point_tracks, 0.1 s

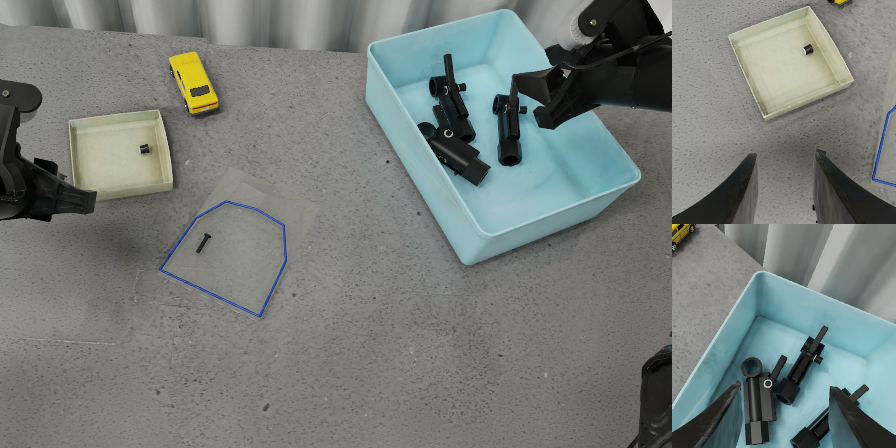R 222 -164 684, -51 -24 83, 73 -64 26, 45. L -292 -41 629, -1 -10 99, 98 19 3, 27. Camera 714, 11 -50 -86
0: (647.3, 76.1, 0.585)
1: (524.9, 87.9, 0.676)
2: (564.5, 52.4, 0.693)
10: (-32.0, 187.1, 0.509)
11: (60.5, 186.2, 0.630)
12: (12.6, 176.9, 0.628)

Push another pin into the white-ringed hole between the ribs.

0: (645.9, 76.5, 0.589)
1: (524.2, 88.9, 0.680)
2: (563.6, 53.5, 0.697)
10: (-32.0, 187.1, 0.509)
11: (60.6, 186.2, 0.629)
12: (12.7, 176.9, 0.628)
